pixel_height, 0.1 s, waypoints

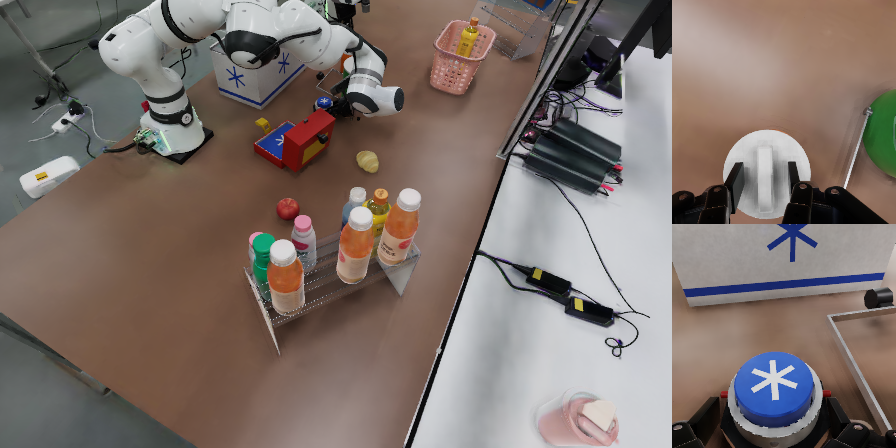R -1 863 1156, -66 54 52, 62 1 79, 87. L 102 761 1448, 25 97 1, 2 1 -100, 40. Camera 877, 4 81 59, 100 -5 0

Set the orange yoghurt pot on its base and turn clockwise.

R324110013500499500461 L352044116499500500460
